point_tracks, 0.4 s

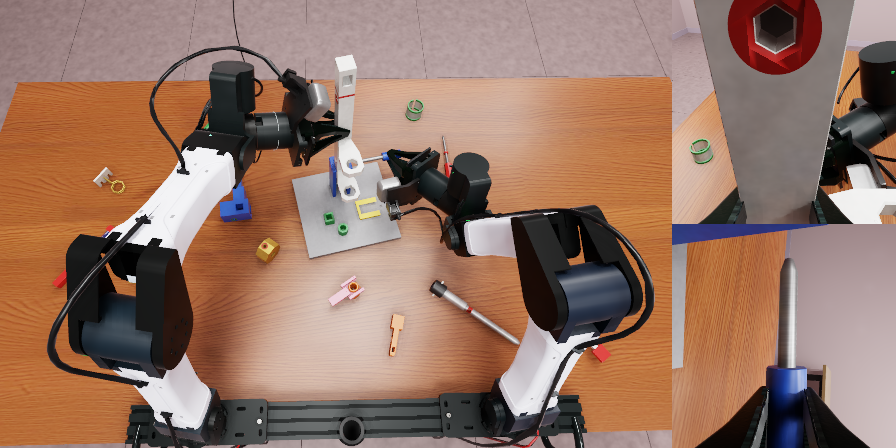R 115 -135 794, -64 -59 50, -6 -60 -79, 17. L 8 -161 651, 94 -14 32, 25 90 -35, 24. Camera 795, 1 -37 -93
0: (438.5, 189.5, 0.735)
1: (392.3, 163.9, 0.809)
2: (393.3, 150.6, 0.780)
10: (269.0, 131.4, 0.612)
11: (344.1, 138.1, 0.644)
12: (337.3, 116.5, 0.659)

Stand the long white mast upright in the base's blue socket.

0: (438.5, 189.6, 0.735)
1: (392.6, 161.0, 0.802)
2: (393.1, 153.7, 0.786)
10: (273.2, 145.6, 0.659)
11: (340.2, 147.3, 0.700)
12: (337.0, 138.5, 0.708)
